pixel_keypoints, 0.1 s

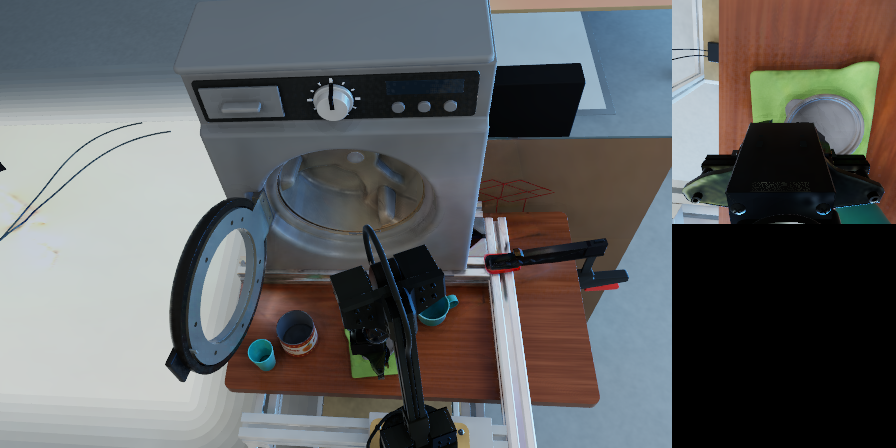R 72 219 944, 11 58 81, -5 -81 59, 18. Camera 918, -12 -58 -81

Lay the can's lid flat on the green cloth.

R540651500545716498542680501
